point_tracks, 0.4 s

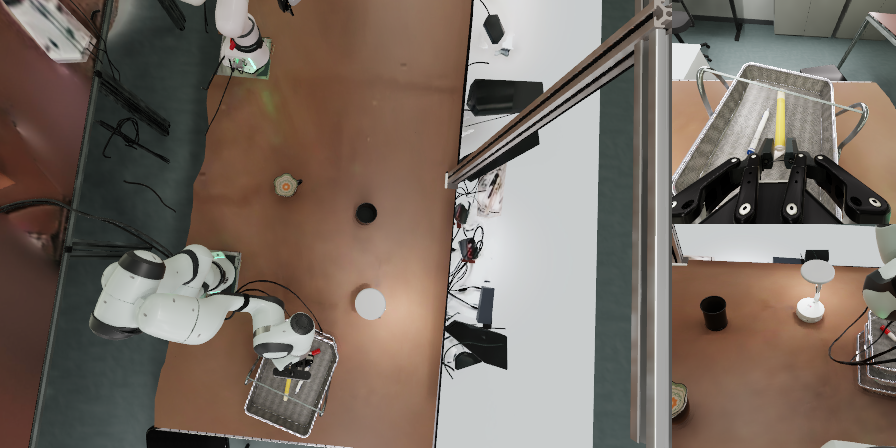R -163 520 1253, -20 69 69, -98 -17 -11, 13. Camera 1531, 0 -10 -100
0: (295.0, 352.7, 1.170)
1: (295.8, 367.7, 1.255)
2: (286.7, 366.5, 1.252)

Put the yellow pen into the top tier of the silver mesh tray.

0: (296.1, 362.5, 1.192)
1: (293.1, 377.9, 1.271)
2: (288.0, 375.9, 1.271)
